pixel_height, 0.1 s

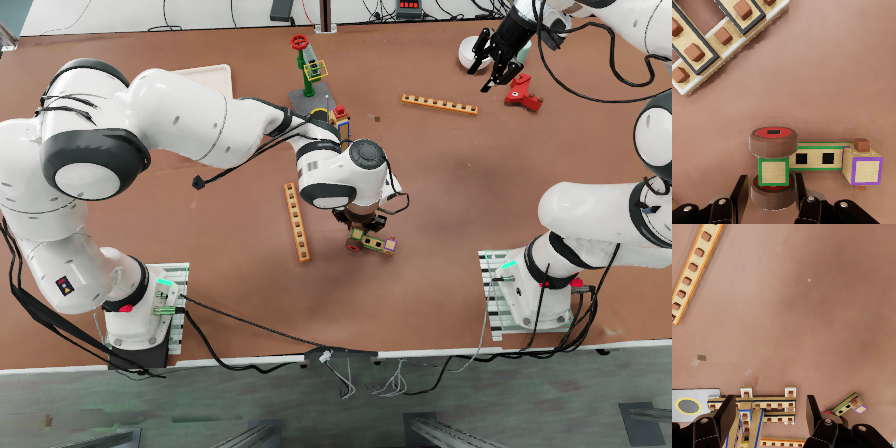R 350 727 699, -32 93 -16, 35 -4 -94, 63. L 52 942 388, 1 100 0, 95 -1 -31, 43. Camera 1030, -1 92 39, 100 1 0

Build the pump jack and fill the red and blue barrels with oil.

R478081303500500500499 L342228093500485502511
